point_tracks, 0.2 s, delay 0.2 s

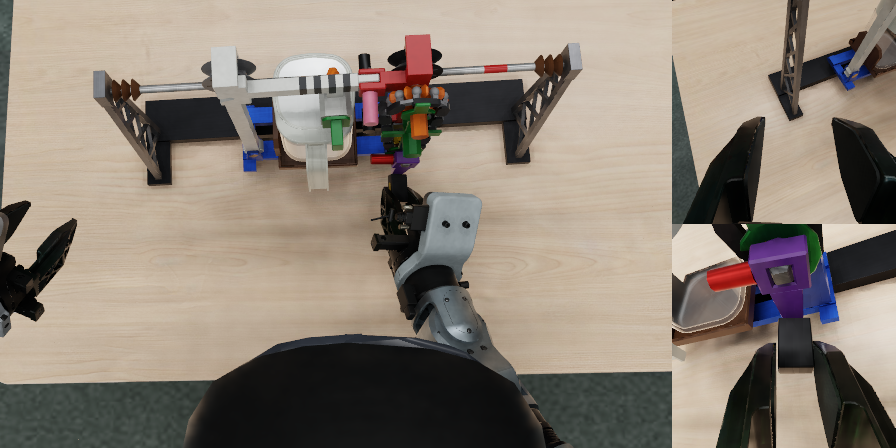R 64 -27 771, -22 -76 61, 93 4 38, 17. L -243 -2 632, 32 -64 70, 93 37 -9, 38. Camera 821, 0 -18 -98
0: (433.6, 293.2, 0.698)
1: (381.9, 196.5, 0.764)
2: (414.7, 198.3, 0.778)
10: (-52.1, 326.0, 0.548)
11: (76.3, 233.8, 0.630)
12: (14.4, 208.4, 0.635)

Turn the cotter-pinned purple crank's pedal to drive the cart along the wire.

0: (424.7, 291.9, 0.679)
1: (377.7, 193.0, 0.747)
2: (395.7, 193.6, 0.755)
10: (-52.2, 325.9, 0.548)
11: (76.9, 234.1, 0.630)
12: (14.1, 208.2, 0.635)
